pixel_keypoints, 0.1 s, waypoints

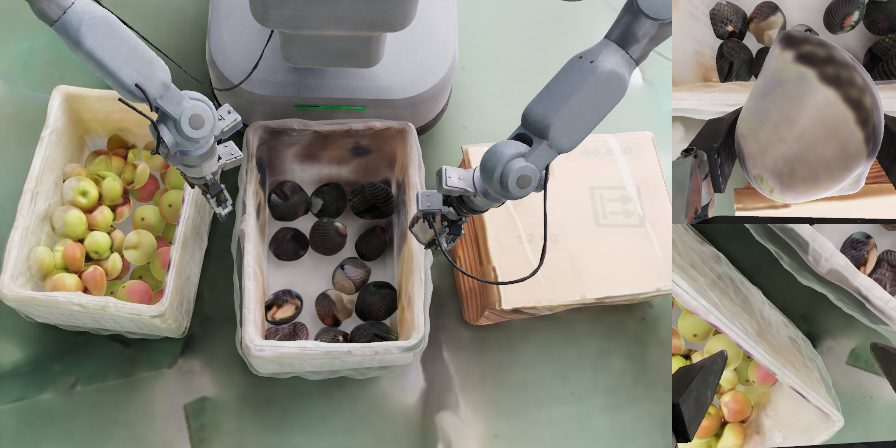R -245 -38 1643, -2 44 90, 66 68 -32, 94. L 172 12 1633, -37 34 87, 0 -93 36, 69. Camera 1924, 2 -34 -94

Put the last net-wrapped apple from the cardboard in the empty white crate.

R347428494339446494373503494 L600475501572491497572526506
